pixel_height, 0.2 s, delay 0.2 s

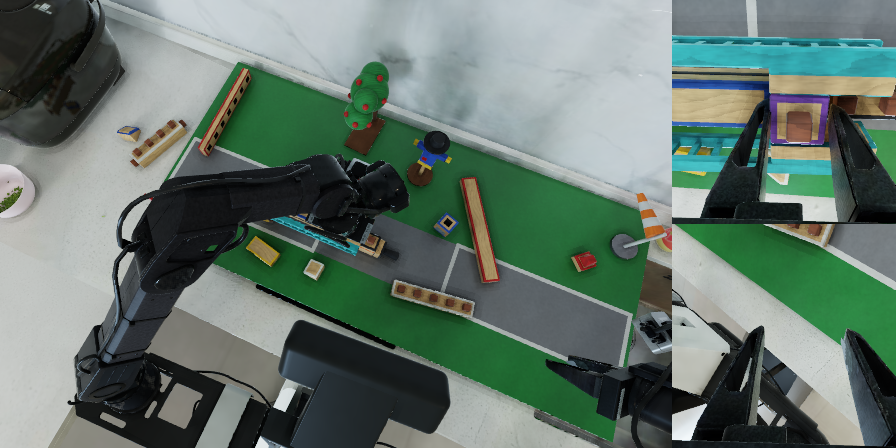R 328 537 -46, -49 81 34, 87 49 7, 49. L 10 637 192, 4 98 21, 92 5 -40, 31. Camera 740, 0 96 29, 100 0 0

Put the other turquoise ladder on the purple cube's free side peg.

R569365204500500500501 L342222105501499499518
